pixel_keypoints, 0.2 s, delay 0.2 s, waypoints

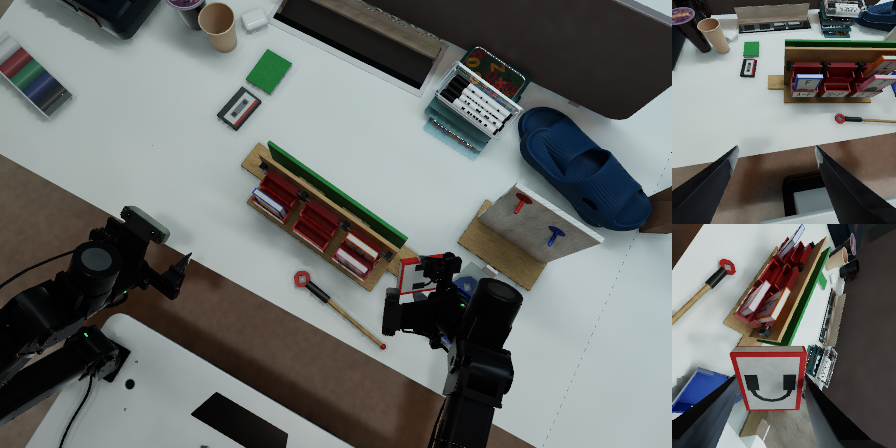R 139 87 923, -34 -45 83, 6 -89 -45, 64. L -284 31 937, 42 -42 80, 81 58 -12, 84. Camera 1126, 0 -20 -98

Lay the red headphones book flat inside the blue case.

R636641529602626529594573546 L278580499356556499307499500
